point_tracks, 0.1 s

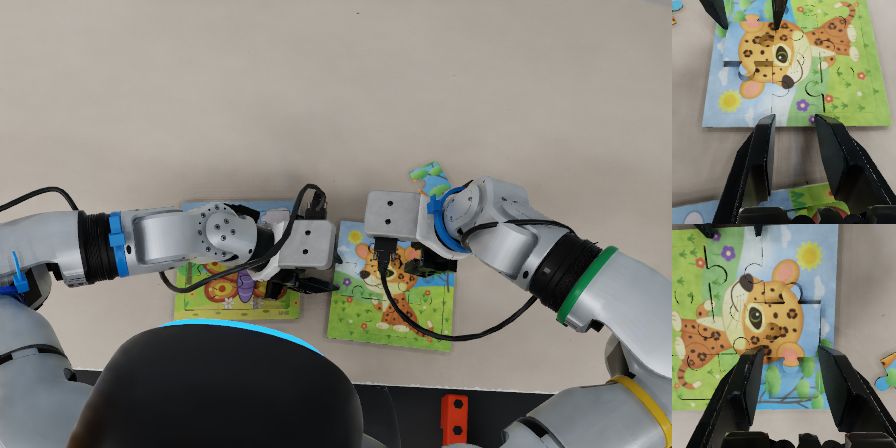R 91 32 676, -31 27 91, 15 -93 33, 40. L -4 58 673, 74 29 61, -11 94 -32, 29. Camera 672, 0 -31 -95
0: (464.0, 223.9, 0.566)
1: (409.6, 275.6, 0.666)
2: (415.0, 227.4, 0.686)
10: (248.6, 245.9, 0.600)
11: (330.2, 293.5, 0.665)
12: (335.0, 253.3, 0.681)

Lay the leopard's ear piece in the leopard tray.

0: (463.2, 222.3, 0.564)
1: (408.6, 271.8, 0.665)
2: (413.6, 226.1, 0.683)
10: (246.3, 250.1, 0.605)
11: (325.1, 298.7, 0.673)
12: (329.7, 258.2, 0.690)
